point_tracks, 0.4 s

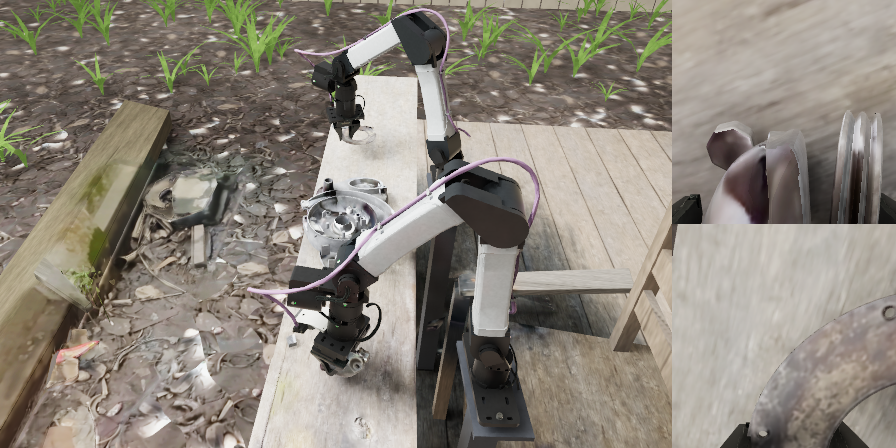R 28 -262 1693, 1 67 74, 98 -14 11, 25. L 5 254 1073, -9 75 66, 47 -55 69, 56. Camera 894, 0 -79 -61
0: (345.3, 102.7, 1.604)
1: (338.0, 137.1, 1.690)
2: (352.7, 135.2, 1.695)
10: (344.4, 317.7, 0.994)
11: (347.7, 344.4, 1.099)
12: (328.6, 373.2, 1.046)

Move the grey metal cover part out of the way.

0: (344.7, 114.0, 1.642)
1: (340.0, 146.7, 1.728)
2: (346.4, 146.0, 1.731)
10: (343.5, 324.2, 0.999)
11: (340.2, 357.6, 1.090)
12: (331.6, 371.0, 1.065)
